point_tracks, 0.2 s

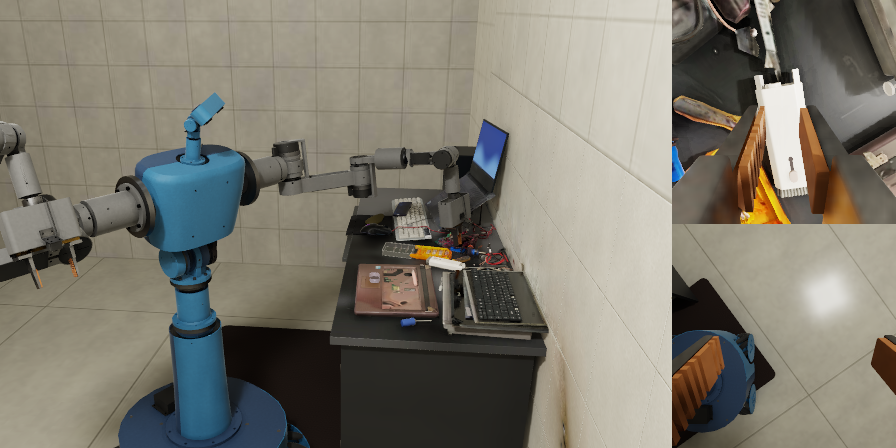R -568 107 1204, 28 96 8, -67 25 -70, 68. L 406 58 1967, 14 96 24, -63 27 -72, 15. Base. Head 36 52. Camera 834, 0 -94 -34
0: (38.3, 220.0, 1.194)
1: (78.1, 269.9, 1.235)
2: (34.9, 283.4, 1.173)
10: (454.5, 206.4, 1.938)
11: (455.3, 242.9, 1.954)
12: (460.5, 239.8, 1.980)
base: (0.000, 0.000, 0.000)
head: (0.621, 0.900)

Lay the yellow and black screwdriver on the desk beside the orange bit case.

10: (455.2, 206.4, 1.943)
11: (454.1, 243.2, 1.957)
12: (462.6, 239.2, 1.987)
head: (0.619, 0.899)
